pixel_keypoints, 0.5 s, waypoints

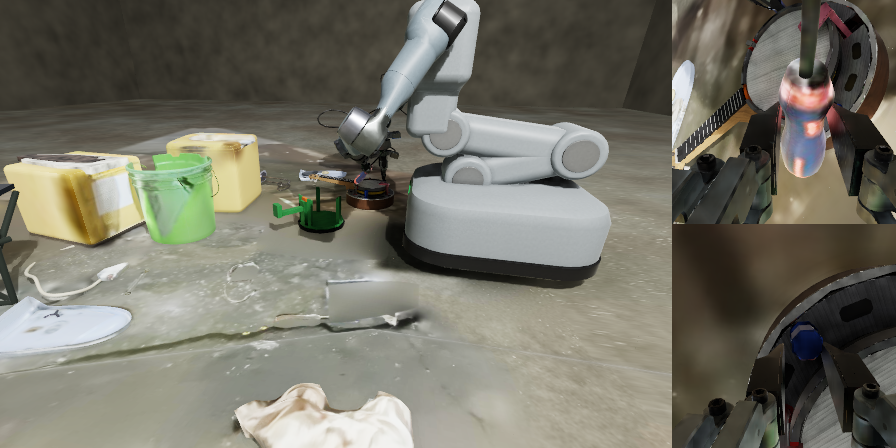R 248 -234 1787, 8 91 41, 0 41 -91, 23. L 136 -240 1511, 27 22 94, 46 82 -33, 26. Camera 603, 0 -92 -40

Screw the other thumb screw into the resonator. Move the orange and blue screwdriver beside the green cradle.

R546399499548432495548434503 L525403500532422503529416497
